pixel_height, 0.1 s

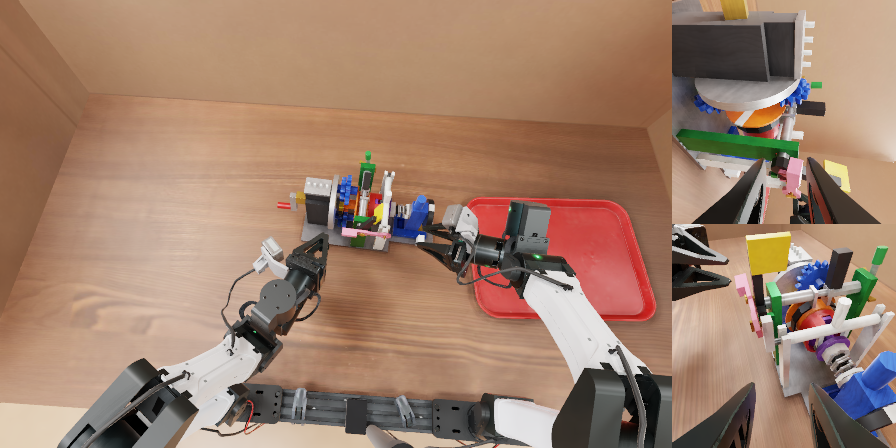R 189 702 276, -83 41 38, 42 0 91, 36. L -14 712 269, 45 16 88, 4 -99 16, 28. Camera 868, 1 92 40, 100 -2 0

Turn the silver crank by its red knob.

R426238166500500500501 L314236151481512493501
